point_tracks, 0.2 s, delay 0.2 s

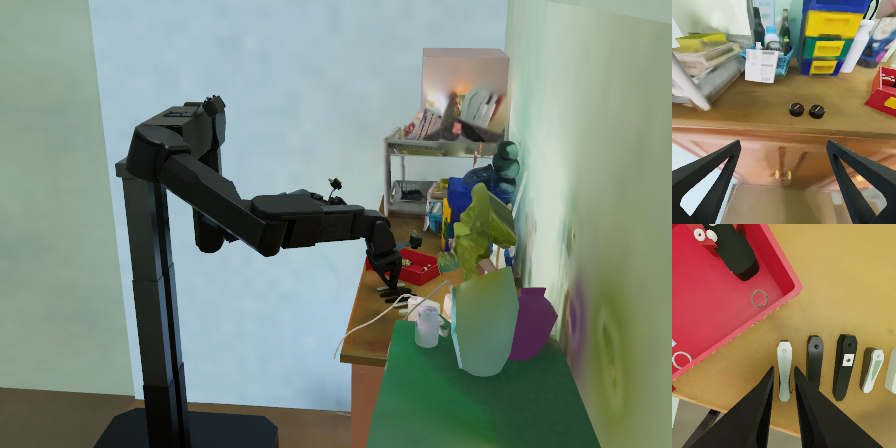R 140 152 1751, 25 89 37, 27 31 -91, 22. L 51 -13 2133, 93 36 4, -8 32 -94, 99. Camera 761, 0 -94 -34
0: (380.2, 242.0, 1.706)
1: (388.2, 280.3, 1.770)
2: (393.8, 286.7, 1.731)
10: (316.4, 206.1, 2.128)
11: (351.3, 226.1, 2.077)
12: (353.4, 214.0, 2.190)

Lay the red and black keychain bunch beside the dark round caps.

0: (382.3, 222.9, 1.694)
1: (390.4, 262.1, 1.758)
2: (397.3, 267.8, 1.719)
10: (316.4, 206.1, 2.128)
11: (351.3, 226.0, 2.077)
12: (353.4, 214.0, 2.190)
